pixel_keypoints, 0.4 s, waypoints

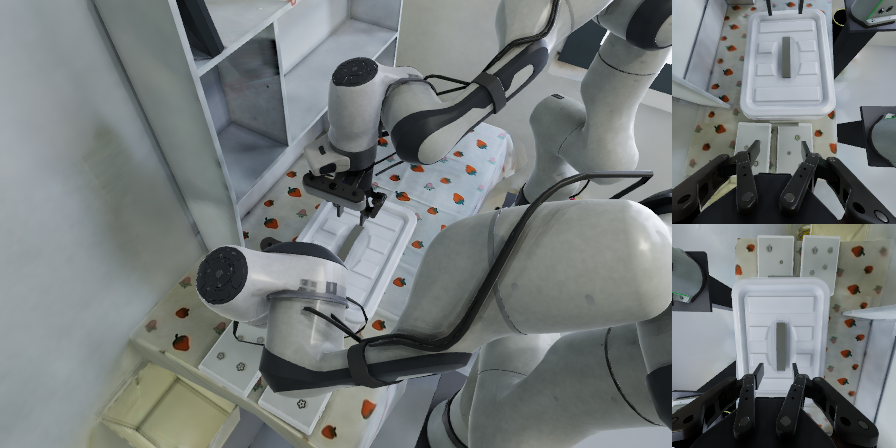R 34 -18 908, 0 60 80, -90 -35 26, 50. L -82 171 806, 16 33 93, 89 37 -28, 69. Camera 989, 0 -60 -80

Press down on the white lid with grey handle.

R513460541525519538499504535 L440617500479647499438616501
